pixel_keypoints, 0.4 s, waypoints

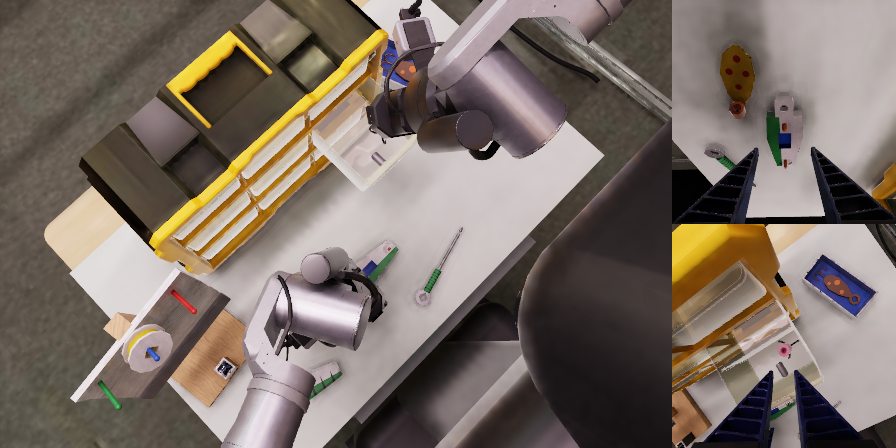R 83 -143 823, -24 -14 96, 96 -20 21, 24. L 41 83 974, 21 -2 98, -70 -70 13, 55. Camera 1016, 0 -19 -98

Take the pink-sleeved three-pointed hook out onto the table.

R580391536537358524570351520 L511590500508551500543603500
